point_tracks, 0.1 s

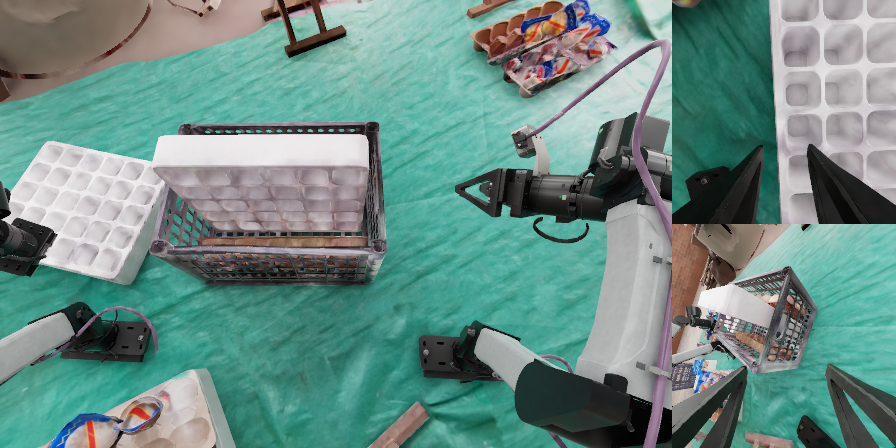R 230 -57 529, -67 -16 73, 75 -8 66, 79. L -651 67 708, -36 26 89, 26 -89 37, 42. Camera 788, -2 -38 -92
0: (562.3, 196.1, 0.442)
1: (461.5, 189.4, 0.497)
2: (489.2, 188.7, 0.562)
10: (9.9, 242.9, 0.601)
11: (47.7, 241.4, 0.720)
12: (30.7, 267.8, 0.697)

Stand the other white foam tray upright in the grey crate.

0: (562.3, 196.1, 0.442)
1: (461.3, 189.5, 0.496)
2: (489.3, 188.7, 0.562)
10: (11.7, 244.7, 0.606)
11: (51.7, 244.4, 0.726)
12: (35.4, 270.7, 0.703)
